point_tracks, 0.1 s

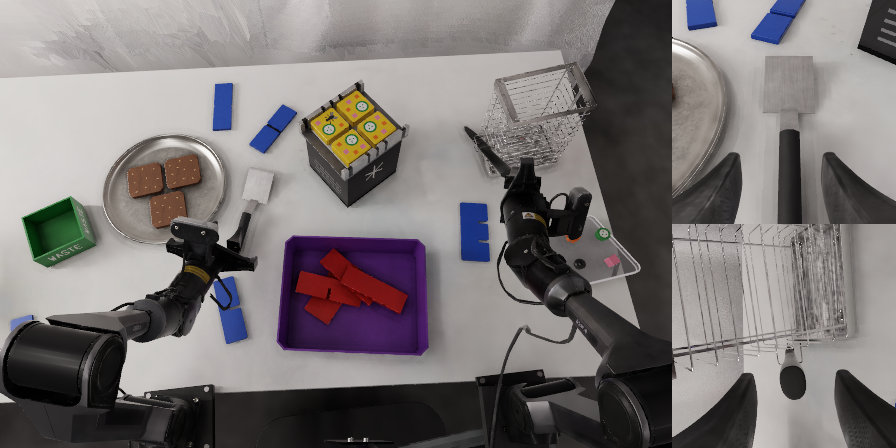R 323 -71 831, 22 -57 79, 10 82 56, 42. L -207 14 888, 20 -56 80, 97 20 -11, 44. Camera 906, -2 -38 -93
0: (524.5, 222.4, 0.736)
1: (519.8, 168.7, 0.814)
2: (515.8, 199.0, 0.848)
10: (199.2, 271.8, 0.791)
11: (242.9, 234.6, 0.884)
12: (210.9, 227.9, 0.891)

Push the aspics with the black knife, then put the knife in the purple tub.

0: (520.3, 217.5, 0.748)
1: (515.4, 165.0, 0.826)
2: (511.9, 194.8, 0.860)
10: (202.6, 270.2, 0.801)
11: (245.6, 233.6, 0.894)
12: (213.7, 226.9, 0.901)
